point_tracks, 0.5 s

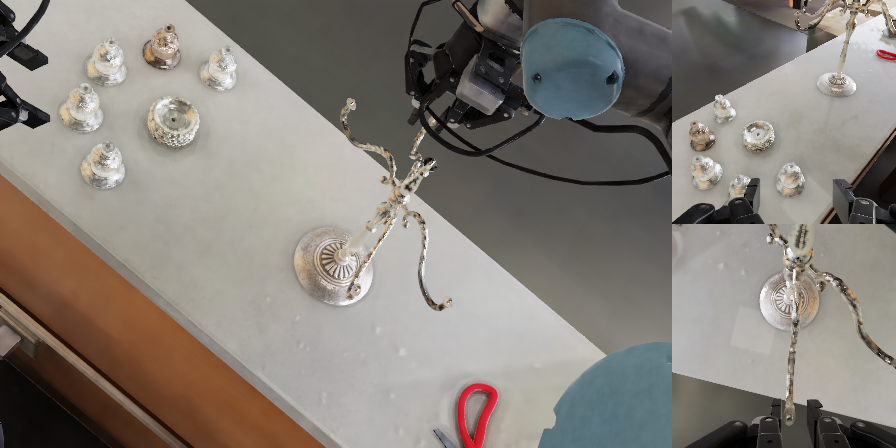R 106 -121 899, -36 42 84, -87 -47 -14, 24. L -293 -131 763, 40 29 87, 17 91 -38, 63. Camera 847, 36 -42 -83
0: (481.7, 57.0, 0.799)
1: (444.6, 128.5, 0.902)
2: (411.7, 109.5, 0.896)
10: (-68.4, 27.4, 0.658)
11: (36.9, 126.4, 0.747)
12: (34.6, 55.1, 0.778)

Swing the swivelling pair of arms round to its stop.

0: (455.1, 43.9, 0.793)
1: (421.5, 114.0, 0.899)
2: (386.5, 102.2, 0.887)
10: (-68.4, 27.4, 0.658)
11: (36.8, 126.2, 0.747)
12: (34.6, 55.2, 0.778)
